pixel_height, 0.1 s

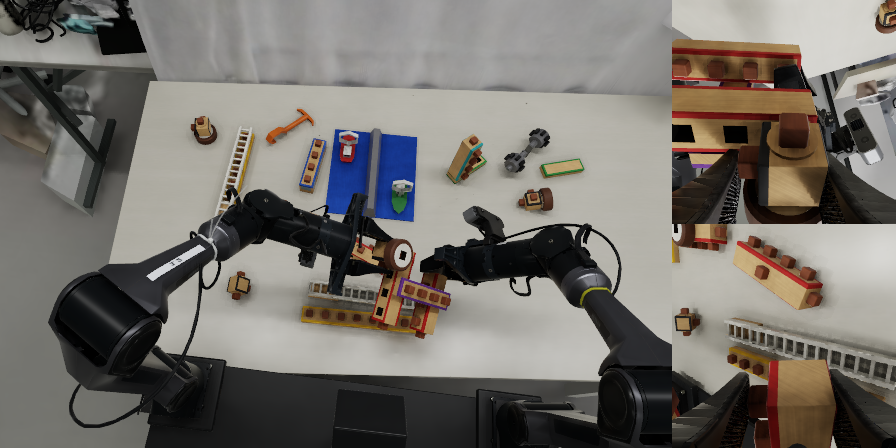R 196 803 259, -64 76 13, 76 65 -3, 43. L 93 718 253, 89 44 -12, 26 -27 93, 43. Camera 950, 2 92 39, 100 -2 0

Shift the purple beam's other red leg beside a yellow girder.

R434266153501499501457 L386259222499502502457
